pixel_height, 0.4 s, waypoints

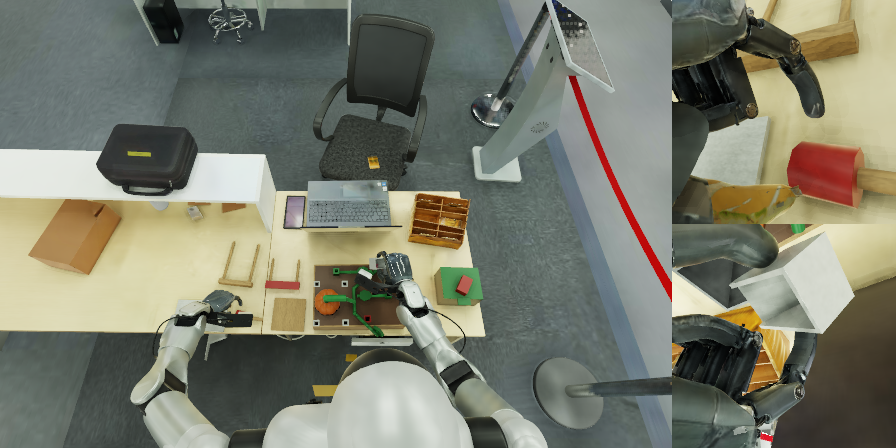R 139 1139 435, -36 81 46, -1 -49 87, 36, tips 27 107 127, 18 150 137, 2 107 74, -20 110 78, -39 109 74. L -365 1251 296, 15 96 -23, -12 -22 -97, 48, tips 55 -105 119, 62 -159 129, 28 -105 68, 7 -114 72, -12 -119 68. Camera 1291, -1 89 46, 100 1 0

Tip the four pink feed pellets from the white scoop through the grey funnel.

R380265154499500526464t500500500i500500500m500500500r500500500 L237313040500500500504t500499500
